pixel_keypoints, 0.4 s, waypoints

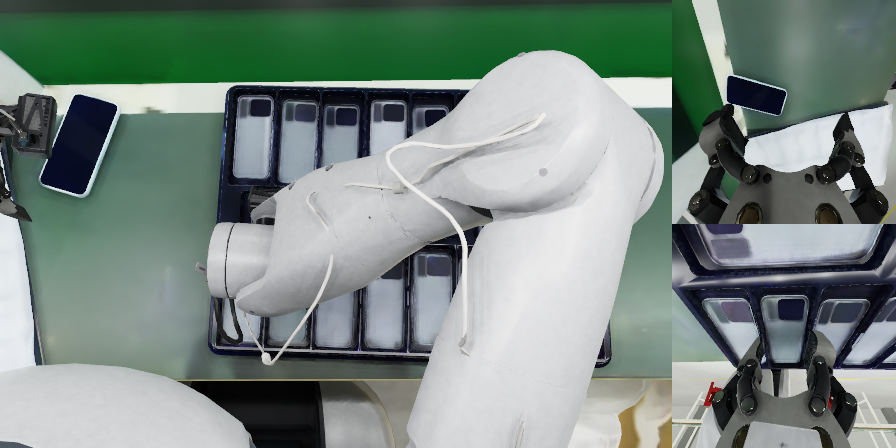R -67 89 846, 2 20 98, 100 4 -3, 59. L -393 -71 789, 36 19 91, 0 98 -20, 119. Camera 900, -3 -19 -98

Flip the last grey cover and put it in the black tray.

R442578483423590486483593485 L127377500196500500206342501
